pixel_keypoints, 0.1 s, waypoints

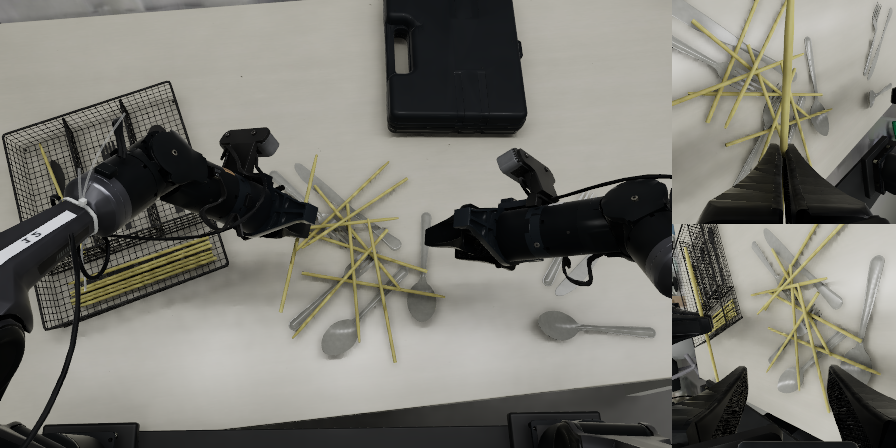R 141 23 742, -70 12 70, 70 28 66, 57. L -47 3 765, 61 28 75, 77 5 -64, 4. Camera 849, 2 -37 -93

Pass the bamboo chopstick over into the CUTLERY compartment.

R732507504617515496653539503 L377470497448519507437514502
